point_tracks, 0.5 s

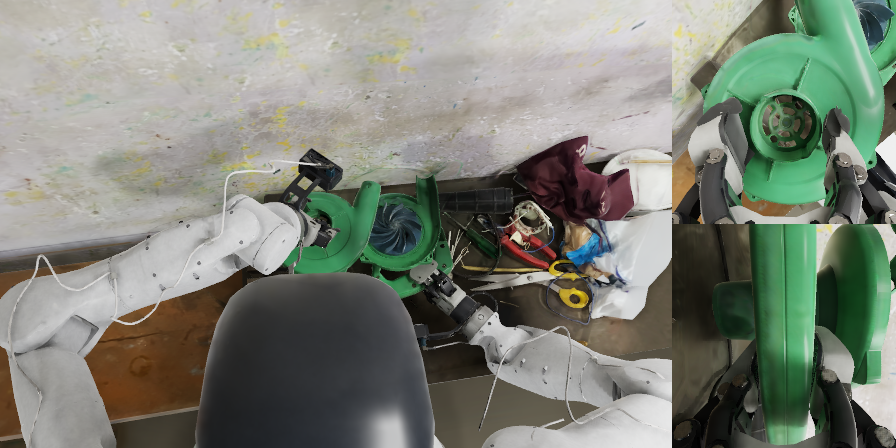R 166 95 1155, -72 -62 32, -2 -44 -90, 32. L -33 -4 998, 33 -7 94, 81 54 -24, 63. Camera 1208, -1 -39 -92
0: (461.1, 308.0, 1.117)
1: (414.2, 274.2, 1.179)
2: (416.9, 265.1, 1.132)
10: (290.6, 227.3, 0.885)
11: (336.1, 234.6, 0.989)
12: (299.5, 209.7, 1.008)

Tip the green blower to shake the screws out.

0: (461.1, 308.1, 1.117)
1: (415.0, 271.6, 1.164)
2: (416.0, 268.1, 1.146)
10: (322.6, 260.9, 0.879)
11: (356.6, 259.0, 0.986)
12: (338.7, 245.1, 0.996)
